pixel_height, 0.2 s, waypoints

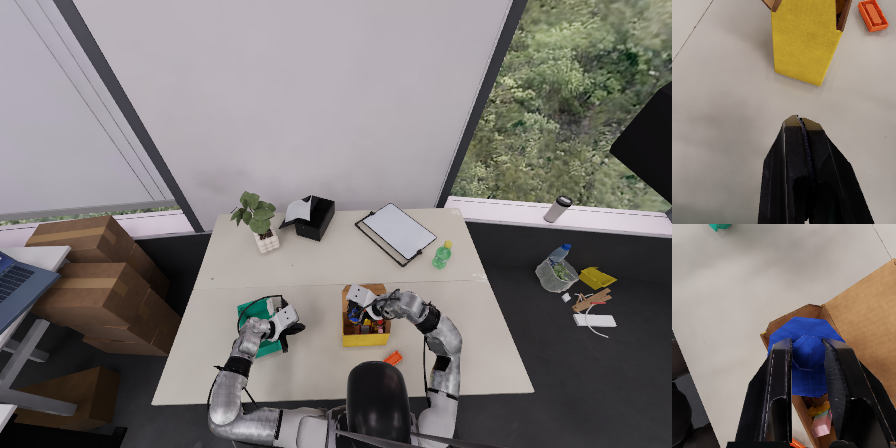R 52 820 352, -53 82 23, 41 1 91, 17. L -113 870 324, 69 67 27, 39 -2 -92, 0. Camera 1039, -1 76 65, 100 1 0

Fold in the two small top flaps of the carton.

R356311220500502501483 L302328169500500500500
